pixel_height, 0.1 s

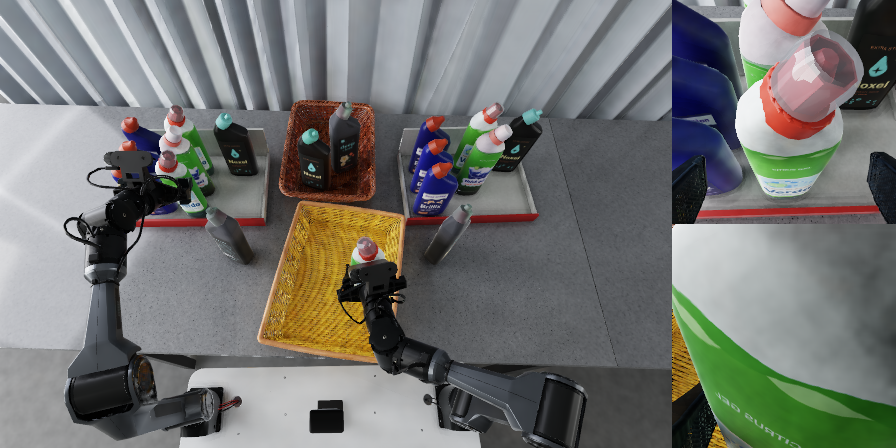R 67 800 283, -16 50 85, 98 -4 21, 62. L -365 708 441, 0 66 75, 100 1 0, 90. Camera 926, 1 90 44, 100 -1 0

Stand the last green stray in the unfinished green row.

R365260164503500504459 L166183218500500500499
